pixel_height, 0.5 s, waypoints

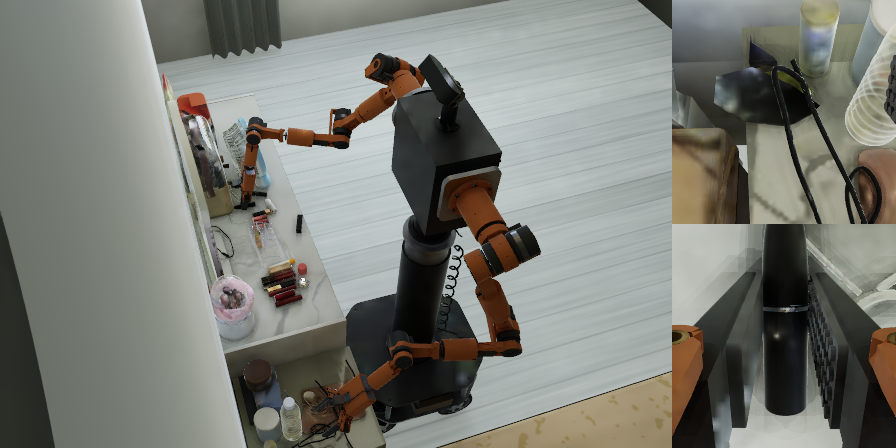R -349 1819 1678, -20 98 -5, -23 0 97, 17. L -44 1775 790, -69 68 -24, -30 3 95, 72. Base. Camera 1839, 0 76 66, 100 0 0

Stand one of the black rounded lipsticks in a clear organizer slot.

R253202020500499500514 L320423064 B500500500
